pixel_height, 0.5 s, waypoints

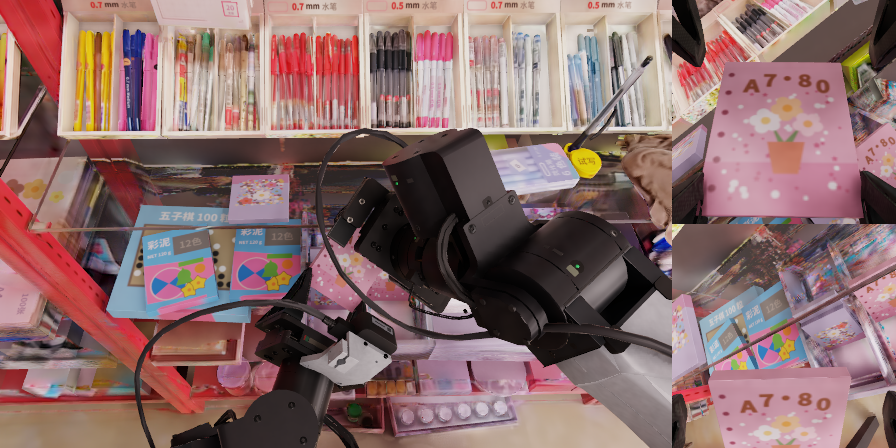R 50 417 271, -33 73 60, 77 57 -27, 97. L 0 464 227, 26 5 96, 79 56 -24, 74. Camera 712, 1 82 58, 100 -1 0

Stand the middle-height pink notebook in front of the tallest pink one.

R367239280501499501501 L332296249500500500494
